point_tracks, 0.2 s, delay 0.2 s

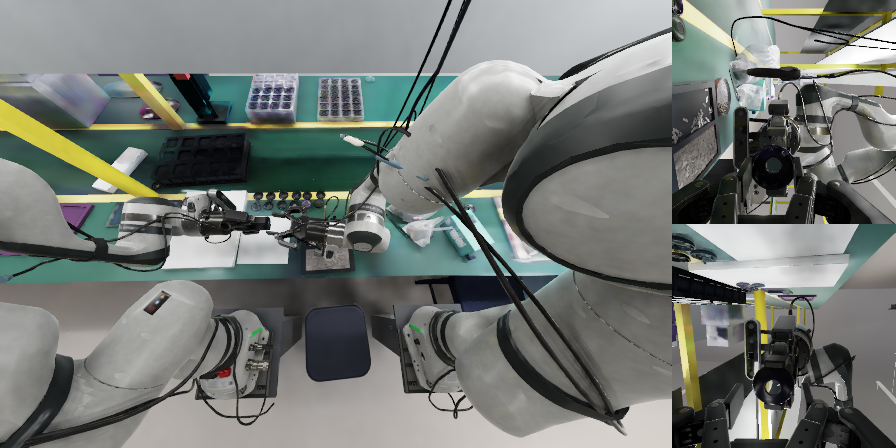R -198 -1 584, -99 -14 6, -15 90 -40, 59. L -223 -1 587, 100 1 0, 0 -41 -91, 43. Camera 718, 1 -41 -91
0: (310.2, 229.2, 0.577)
1: (275.8, 212.5, 0.600)
2: (268.5, 235.5, 0.568)
10: (226.3, 223.4, 0.587)
11: (261.0, 219.5, 0.559)
12: (268.0, 227.7, 0.616)

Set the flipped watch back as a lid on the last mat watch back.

0: (306.2, 229.0, 0.580)
1: (272.1, 212.7, 0.602)
2: (264.8, 234.8, 0.571)
10: (226.3, 223.4, 0.587)
11: (262.1, 220.8, 0.567)
12: (267.1, 226.7, 0.608)
